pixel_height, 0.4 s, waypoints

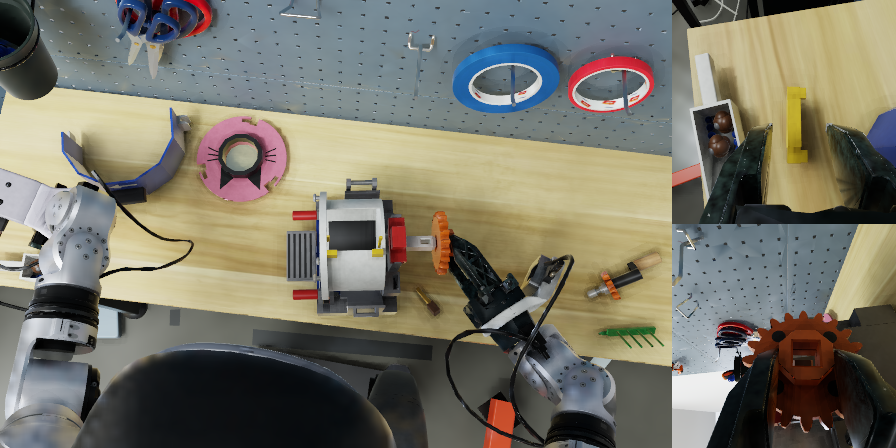R 140 698 136, -52 13 84, 0 99 -15, 30. L -361 734 185, -60 78 20, 31 -1 95, 32. Camera 811, 0 97 23, 100 0 0

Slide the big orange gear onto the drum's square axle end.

R445250112500500500470 L049215078500500500499
